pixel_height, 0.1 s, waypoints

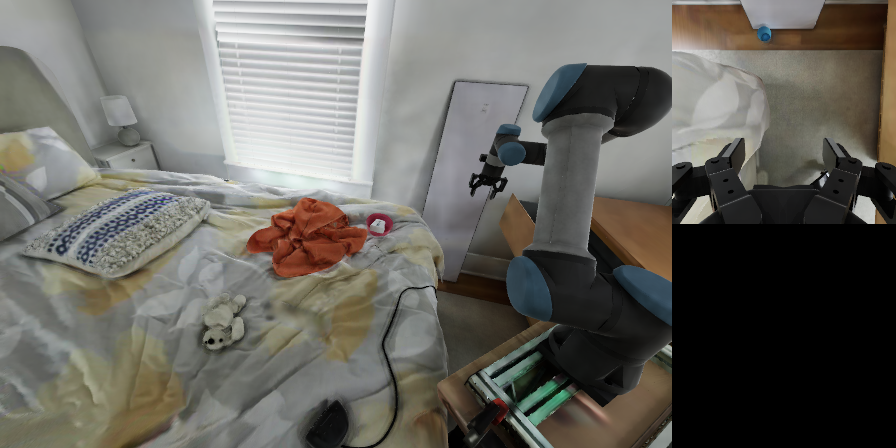R 663 541 1053, 1 100 7, 97 1 -26, 69. Camera 695, 2 56 83, 100 -3 0

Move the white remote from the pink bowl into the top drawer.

R452196155493502502499
